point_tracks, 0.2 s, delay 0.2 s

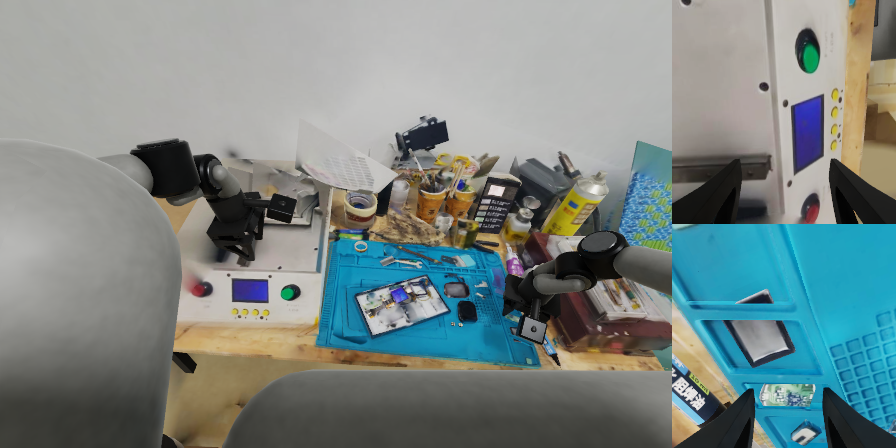R 409 208 690, 0 70 71, -90 -31 31, 37. L -159 42 579, 18 70 69, -10 71 -70, 50. Base. Camera 652, 0 -70 -71
0: (539.7, 285.6, 0.605)
1: (528.3, 319.8, 0.681)
2: (501.2, 309.7, 0.699)
10: (226.4, 198.3, 0.497)
11: (247.8, 260.1, 0.555)
12: (258.4, 232.4, 0.604)
base: (0.000, 0.000, 0.000)

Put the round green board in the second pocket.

0: (554.3, 275.1, 0.556)
1: (538.9, 313.1, 0.633)
2: (510.0, 302.4, 0.650)
10: (226.4, 198.3, 0.497)
11: (247.8, 260.2, 0.555)
12: (258.4, 232.3, 0.604)
base: (0.000, 0.000, 0.001)
